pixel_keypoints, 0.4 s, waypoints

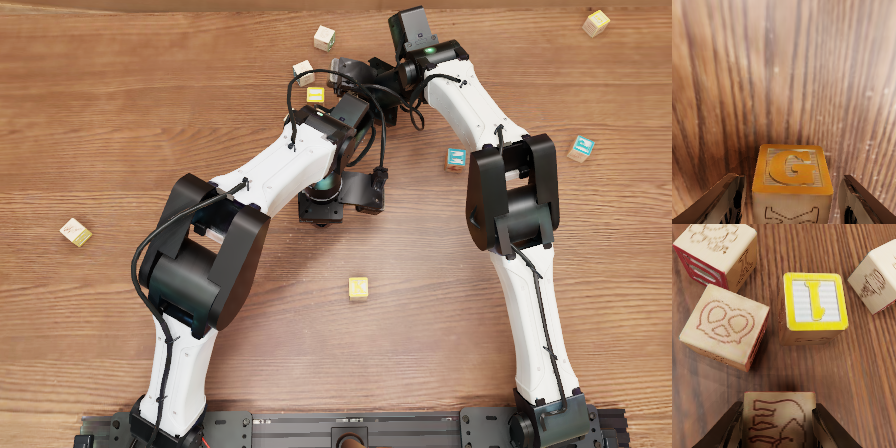R 22 -206 995, -64 10 76, 8 -98 20, 31. L -22 -22 932, -2 34 94, 1 94 -34, 42. Camera 895, 1 -33 -94

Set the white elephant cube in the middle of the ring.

R564269455513318461514287459 L489405452490485456488428460
